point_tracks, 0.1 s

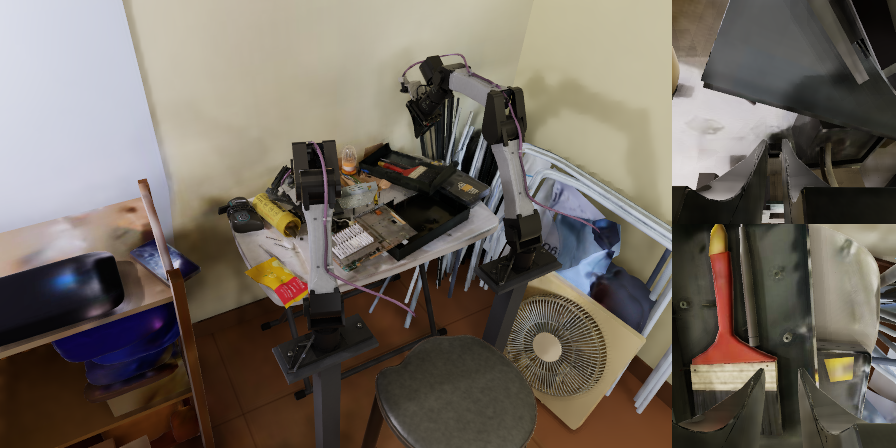R 269 -297 1598, -37 41 83, 74 -41 53, 21. L -34 32 1406, 7 68 73, 75 -52 41, 9. Camera 930, 0 -77 -63
0: (438.8, 110.2, 1.498)
1: (414.7, 134.5, 1.587)
2: (422.9, 130.6, 1.609)
10: (320.0, 205.6, 1.318)
11: (327.7, 232.6, 1.412)
12: (320.1, 237.9, 1.400)

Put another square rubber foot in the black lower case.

0: (438.8, 110.2, 1.497)
1: (414.7, 134.5, 1.587)
2: (422.9, 130.5, 1.608)
10: (316.0, 191.6, 1.287)
11: (323.0, 219.1, 1.383)
12: (317.4, 222.8, 1.376)
